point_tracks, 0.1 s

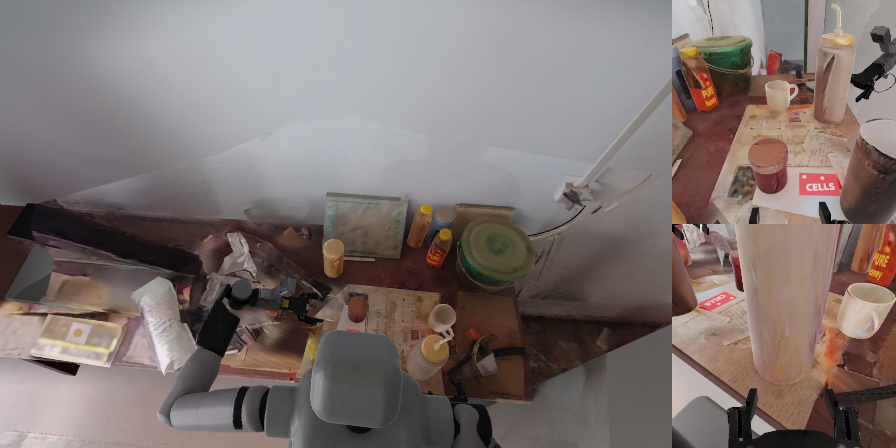R 327 509 1165, -43 -48 76, 88 -40 25, 70. L -54 277 1223, 89 26 37, -4 86 -52, 64. Camera 1300, 1 -54 -84
0: (469.6, 423.5, 1.074)
1: (430.2, 396.7, 1.154)
2: (454.0, 381.8, 1.177)
10: (284.4, 302.9, 1.179)
11: (318.7, 322.5, 1.202)
12: (320.2, 297.3, 1.245)

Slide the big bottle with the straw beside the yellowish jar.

0: (465.6, 426.0, 1.078)
1: (426.5, 398.7, 1.156)
2: (450.4, 384.0, 1.180)
10: (279.0, 317.2, 1.177)
11: (310.5, 342.0, 1.190)
12: (316.1, 316.3, 1.235)
